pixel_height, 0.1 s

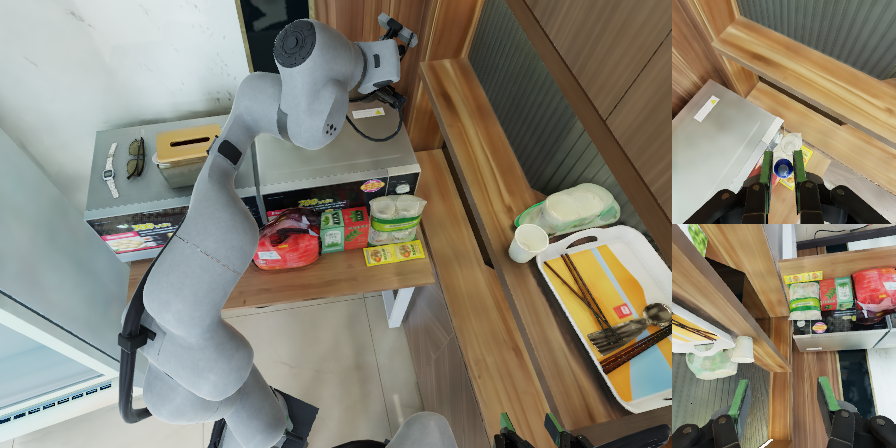R 286 713 86, 4 67 74, -100 4 2, 57. L 117 627 686, 51 71 48, 69 0 -73, 17. Camera 1331, 0 85 52, 100 0 0

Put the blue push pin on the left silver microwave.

R527423618500500500499 L364092684499491502484
